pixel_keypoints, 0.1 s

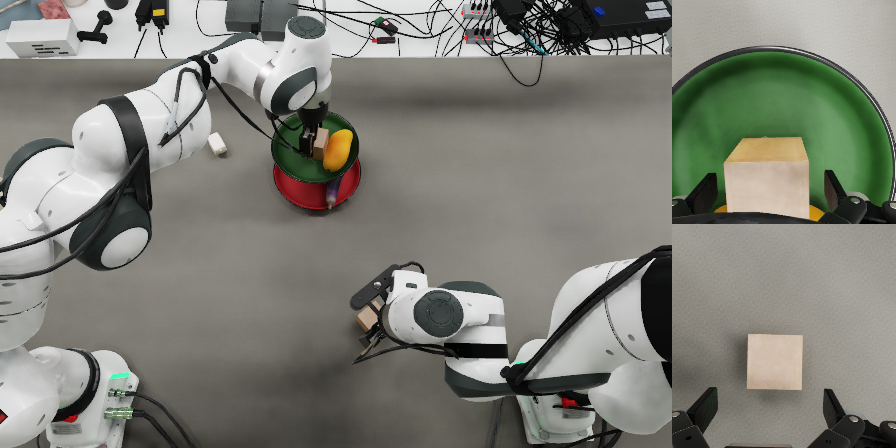R 107 224 942, -13 27 96, 77 -58 26, 89. L -57 -212 1056, -2 40 92, 24 -89 39, 89. Camera 1053, 2 -39 -92

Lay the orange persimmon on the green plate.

R561643500528670499565623501 L470315460478338465466392463
